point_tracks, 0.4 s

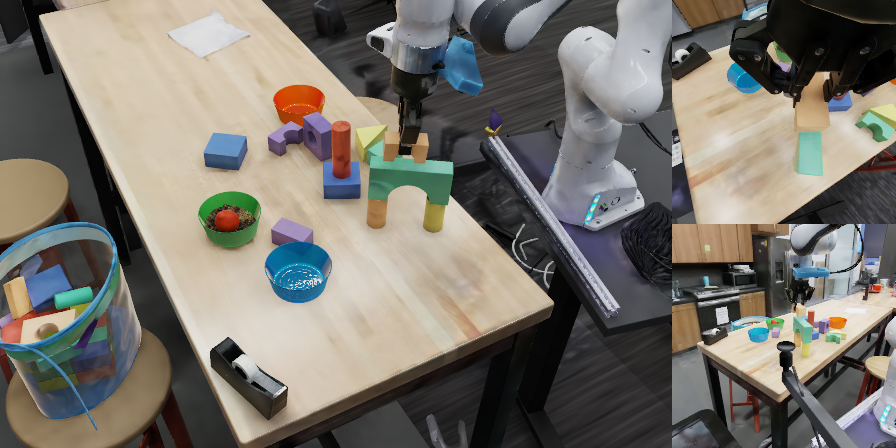R 121 -143 1285, -5 72 69, 1 -69 72, 32. Camera 986, 0 -73 -69
0: (413.1, 84.9, 1.203)
1: (405.6, 152.1, 1.267)
2: (404.0, 134.3, 1.304)

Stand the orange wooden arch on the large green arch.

0: (418.9, 84.5, 1.218)
1: (410.9, 146.3, 1.291)
2: (411.0, 139.6, 1.306)
